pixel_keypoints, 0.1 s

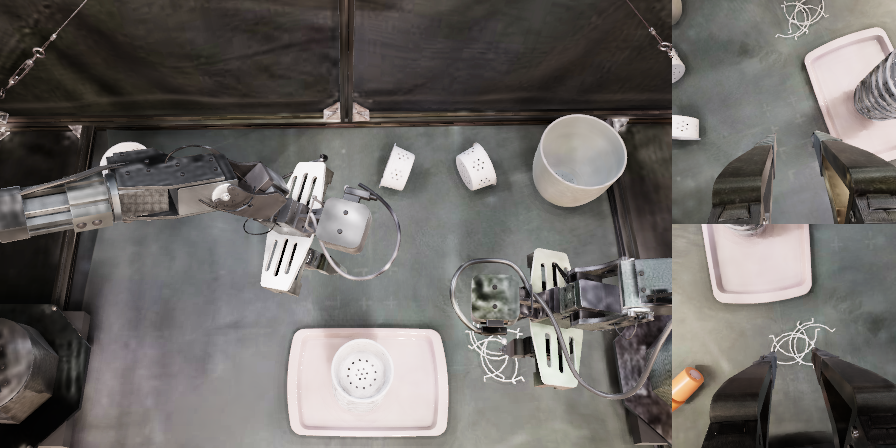R 209 135 810, -31 35 88, 8 -92 39, 26. L 9 38 816, 57 39 72, -28 92 -27, 28. Camera 955, -1 -40 -92

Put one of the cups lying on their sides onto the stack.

R730631500670695499669634501 L444468540501555532511498533
